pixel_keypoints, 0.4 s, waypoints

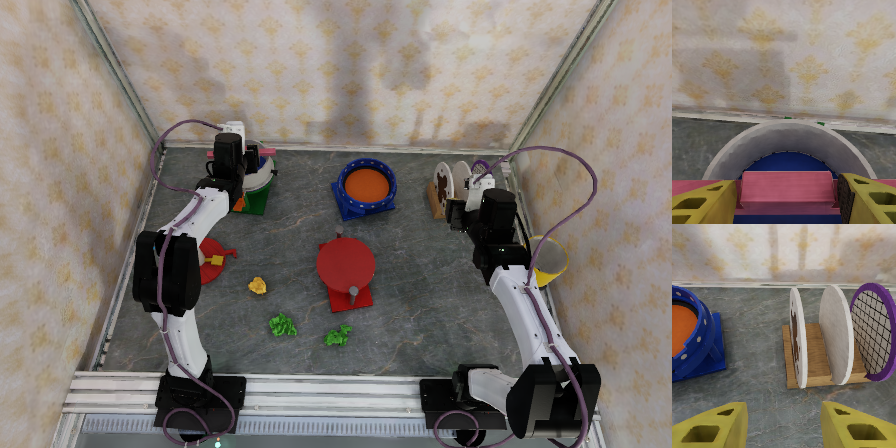R 297 -52 919, -3 -48 88, 100 -1 2, 32. L -257 -201 1044, -9 -53 84, 100 -6 7, 50. Camera 995, 2 -50 -87

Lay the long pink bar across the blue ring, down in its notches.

R642504500612468500636467501 L398413495414381491395383493
